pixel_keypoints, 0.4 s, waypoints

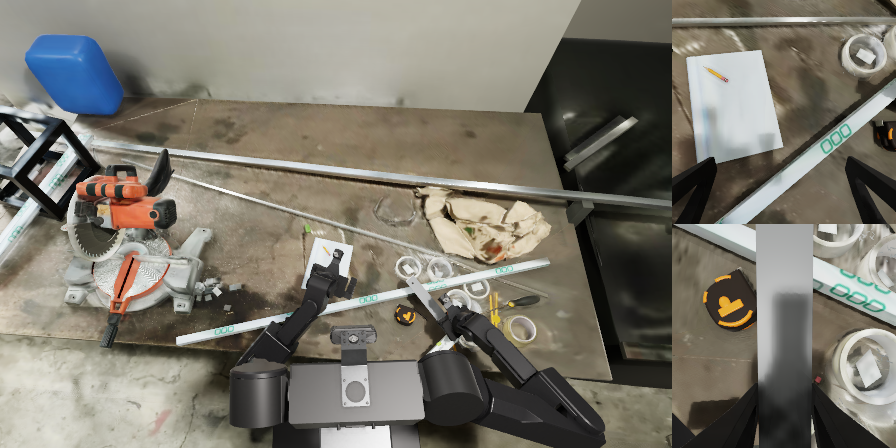R 349 308 1318, -30 7 95, 79 -55 29, 38. L 7 175 1309, 30 -2 95, 91 32 -28, 99. Camera 1385, -1 -52 -86

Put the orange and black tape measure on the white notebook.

R637656488614643497620640487 L537618503560628502528600503
